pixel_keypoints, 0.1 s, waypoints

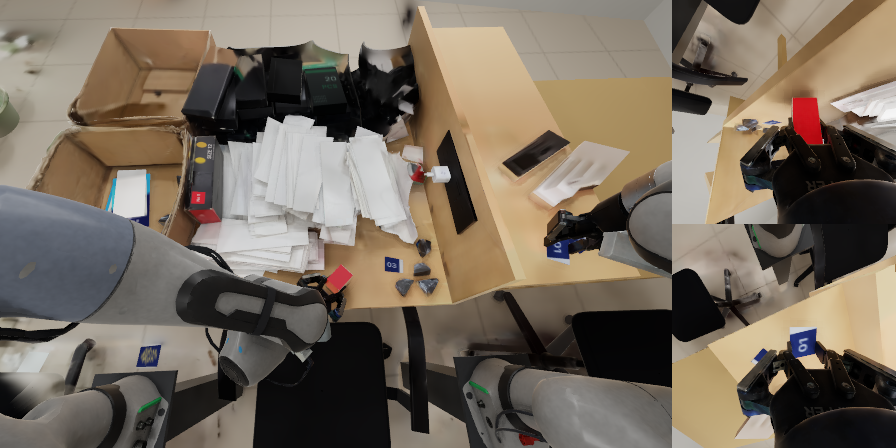R 463 42 562, -3 40 91, -95 -31 10, 45. L 1 162 740, 50 -25 83, -72 -65 24, 43. Camera 793, 3 -40 -92

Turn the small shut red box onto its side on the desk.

R780494501729534504717528497 L476621504491573507514607497
